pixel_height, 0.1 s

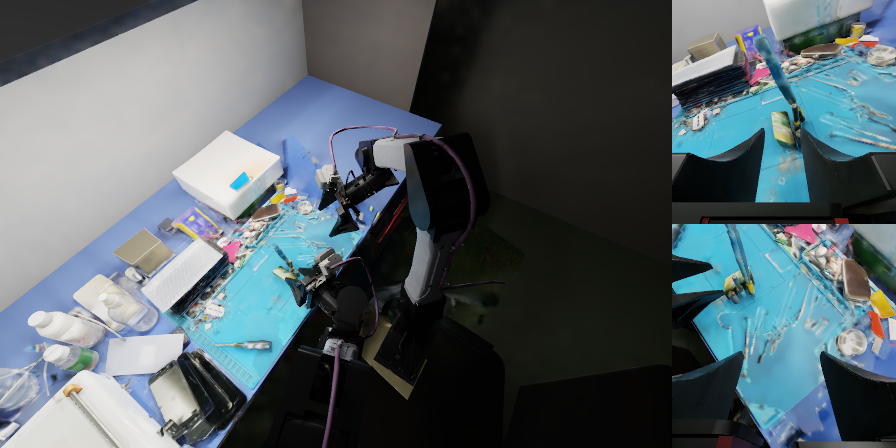R -24 618 424, -83 47 -29, -33 0 94, 86. L -98 650 283, -71 2 70, 68 26 69, 40. Camera 703, 0 83 55, 100 0 0

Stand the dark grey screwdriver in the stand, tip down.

R327220086500500500501 L290279069479505513500
